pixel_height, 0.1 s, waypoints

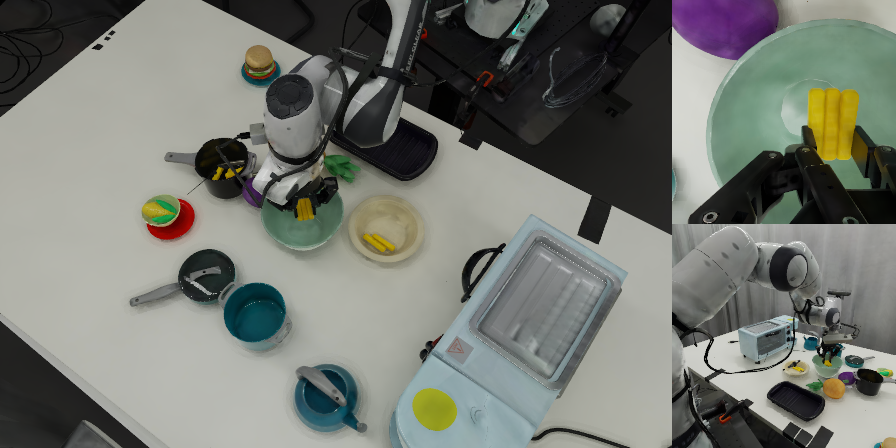R -57 896 500, 1 100 2, 98 -1 18, 32. Camera 981, 1 89 46, 100 -1 0

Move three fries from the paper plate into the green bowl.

R301227033498496501468
